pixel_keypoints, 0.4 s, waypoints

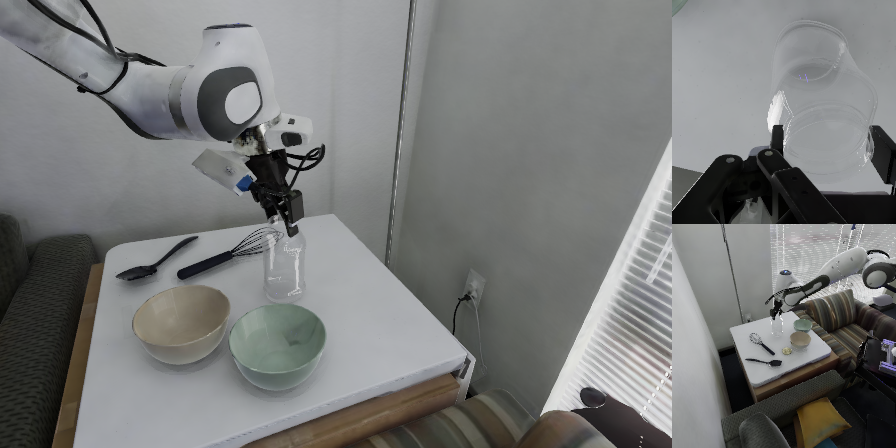R -102 2 720, 13 79 59, -68 -37 64, 60. Camera 498, 5 -89 -46

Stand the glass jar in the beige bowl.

R431408490454497510441486475
